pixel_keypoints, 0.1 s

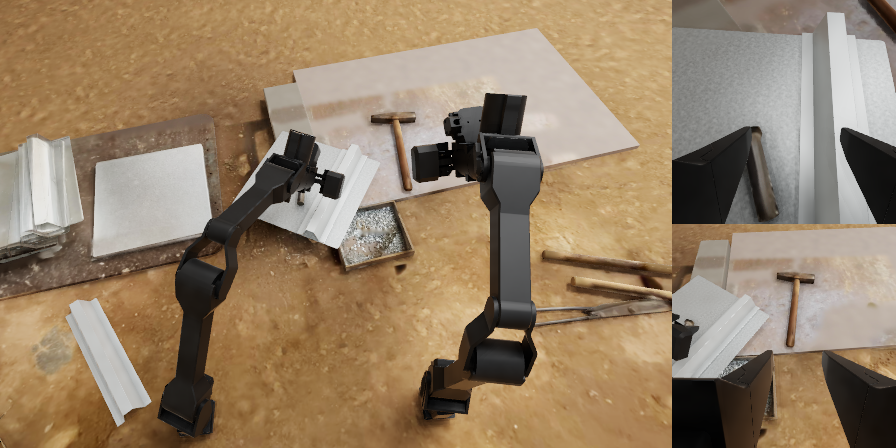R 217 -133 772, -11 -27 96, 99 -14 8, 34. L -57 -122 1039, 24 -15 96, 94 28 -19, 62. Camera 925, -1 -53 -85

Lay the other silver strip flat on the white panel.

R641408500600399500626394500 L433428497462431501435422496
